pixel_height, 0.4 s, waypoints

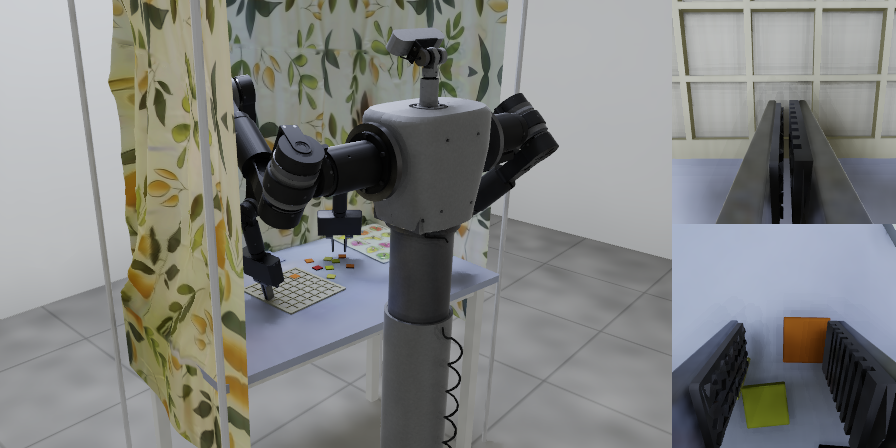R 10 838 2065, -1 96 28, 100 0 3, 35. L -197 854 1736, 17 97 18, 72 0 -69, 3. Camera 875, 0 34 94, 100 0 0

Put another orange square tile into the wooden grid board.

R341248030500506500499 L269295021499499501498
